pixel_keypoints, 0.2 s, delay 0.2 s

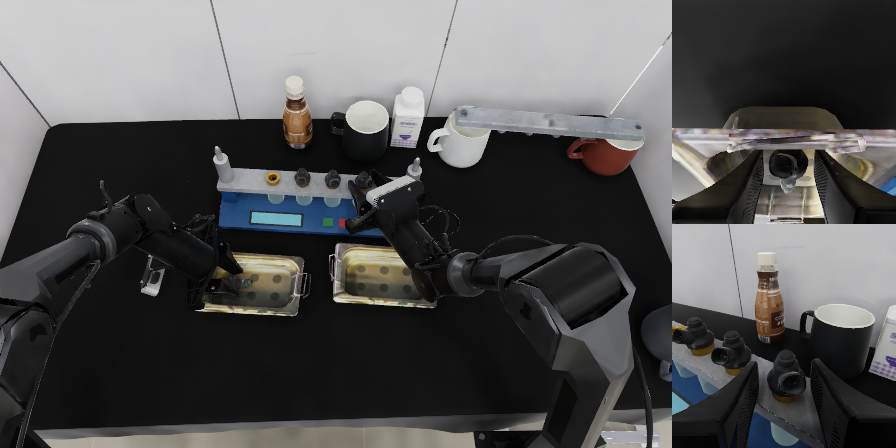R 49 -72 795, -48 -69 55, 88 -41 25, 40. L -178 98 782, 47 48 74, 6 -85 52, 38. Camera 755, 2 -49 -87

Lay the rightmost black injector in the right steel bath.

R566510501514448502542431500 L346540502399561503393611500
